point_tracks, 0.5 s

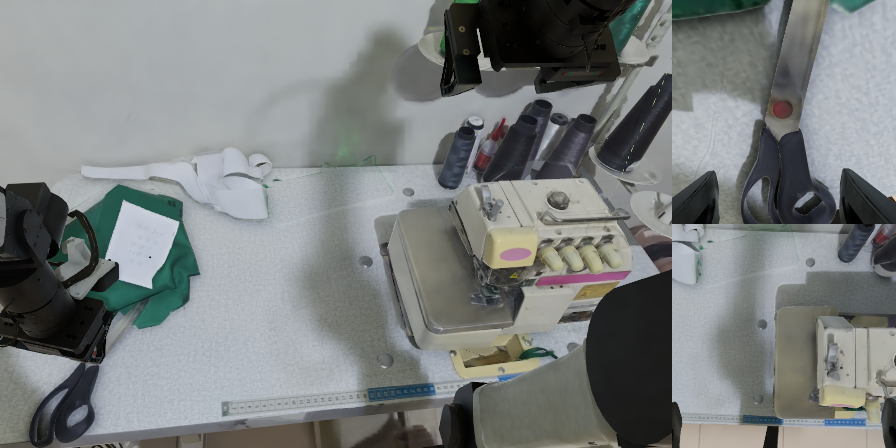R 155 -137 455, -17 21 96, 98 -8 19, 98. L -339 163 614, -8 64 76, 98 19 -6, 59. Camera 654, 8 -66 -75
0: (580.0, -2.4, 0.340)
1: (439.2, 82.7, 0.444)
2: (551.5, 80.6, 0.466)
10: (38.4, 301.3, 0.523)
11: (104.3, 355.7, 0.612)
12: (46.4, 343.2, 0.616)

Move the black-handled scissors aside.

10: (39.5, 305.8, 0.522)
11: (104.1, 362.3, 0.608)
12: (46.5, 349.3, 0.614)
